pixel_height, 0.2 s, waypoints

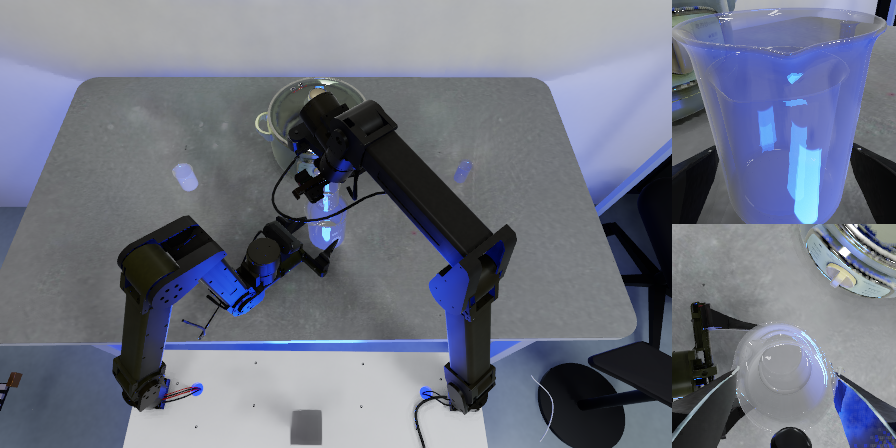R -12 649 451, -21 94 28, 80 0 61, 59. L -27 812 430, 67 22 71, 73 1 -69, 85. Camera 859, 1 87 48, 100 -1 0

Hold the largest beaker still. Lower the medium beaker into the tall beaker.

R325185202502500503489 L320232047500500500491
